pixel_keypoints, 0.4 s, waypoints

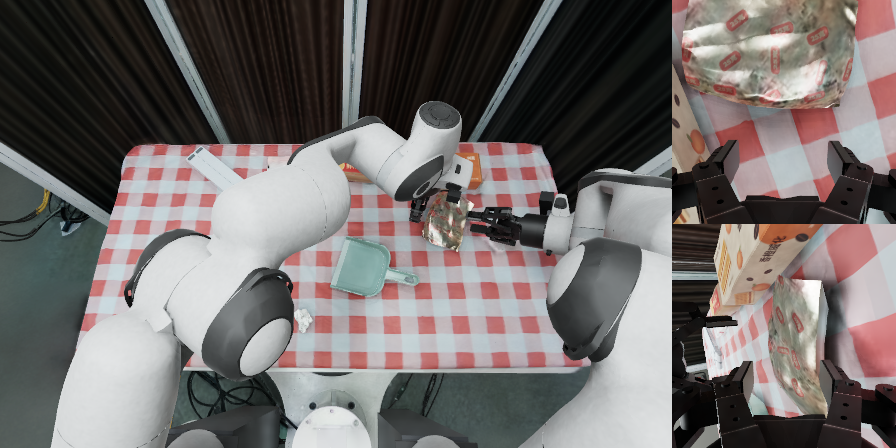R 340 -4 892, -79 -15 60, 45 53 72, 50. L 207 -46 905, 10 42 90, -33 87 -37, 65. Camera 886, -1 -39 -92

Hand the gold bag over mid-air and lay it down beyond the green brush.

R687511525632490526636510519 L587442521579499519586459516
